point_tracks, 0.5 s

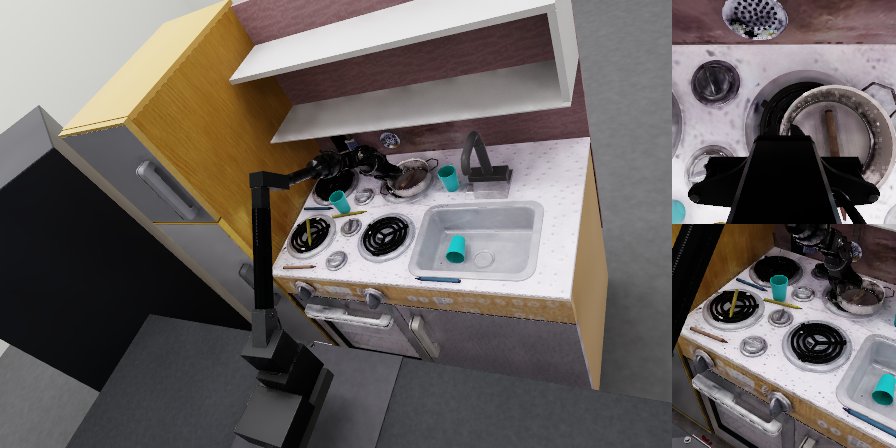R 127 -112 1132, 56 16 81, 82 0 -57, 10. Camera 749, -44 -63 -64
0: (363.9, 162.8, 1.035)
1: (384.5, 176.5, 1.141)
2: (396.1, 175.9, 1.124)

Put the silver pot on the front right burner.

0: (361.8, 162.0, 1.035)
1: (384.6, 175.0, 1.138)
2: (392.1, 174.5, 1.127)
